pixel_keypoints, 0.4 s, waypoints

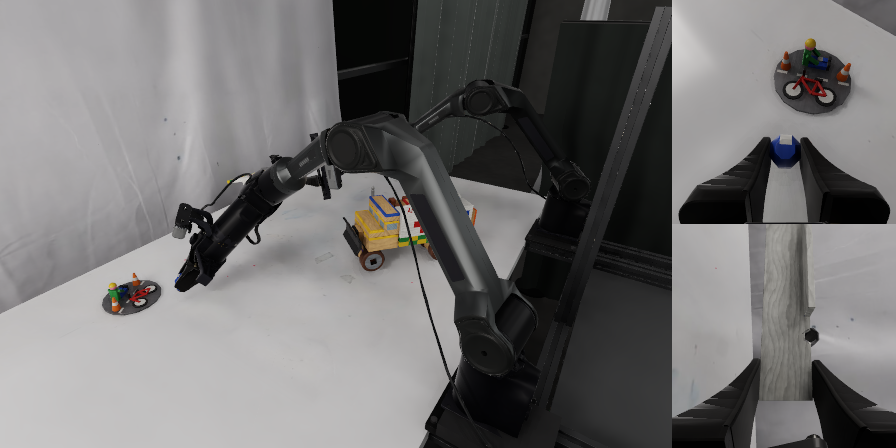R -106 -129 1018, -98 19 9, -21 -95 -23, 38. L -279 101 751, -69 69 22, -19 -46 87, 23. Camera 497, 0 -88 -47

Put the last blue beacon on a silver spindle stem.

R506405504461426505459414514 L415493523380547536377556564
